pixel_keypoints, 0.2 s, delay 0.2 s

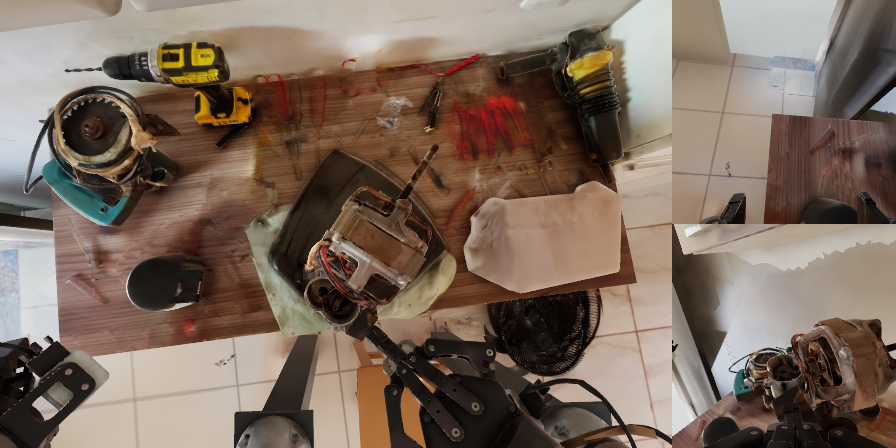R 42 109 322, -69 -58 44, 71 -67 24, 0. L -357 203 414, -43 6 90, -16 -99 -2, 87. Camera 745, 0 -10 -99

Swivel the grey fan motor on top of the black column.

R650839491528687492547657495 L161827500199682500215817500
